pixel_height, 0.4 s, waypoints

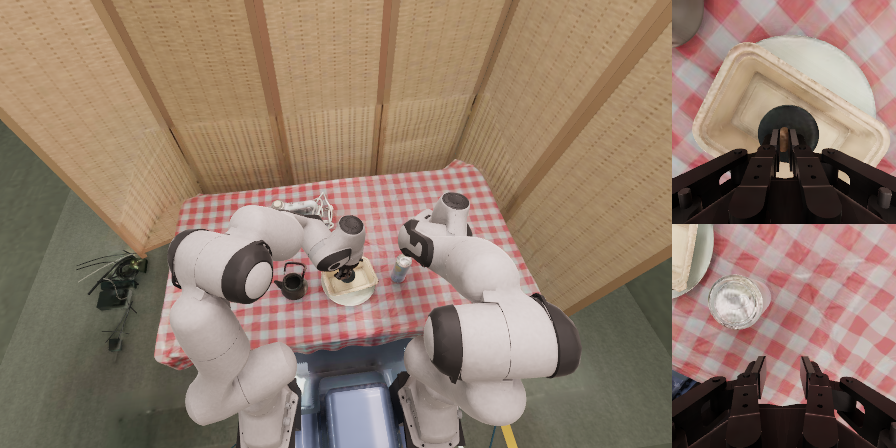R 305 1034 540, 0 100 0, 80 0 60, 32. L 34 1125 533, -1 100 2, 63 -1 77, 8. Camera 1212, 0 83 55, 100 1 0

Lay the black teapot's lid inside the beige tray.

R428260178500500500501 L349277050497500498493
